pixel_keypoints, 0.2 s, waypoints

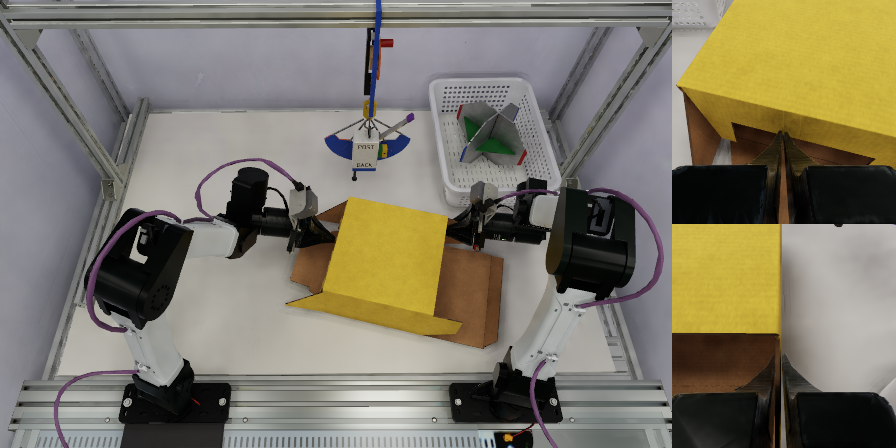R 230 12 1022, -95 -11 28, 24 -84 49, 2. L -12 27 974, 97 10 20, 2 85 -53, 0. Camera 954, -1 -51 -86

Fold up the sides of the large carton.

R662520503605514505605506502 L448516503504532503504515506
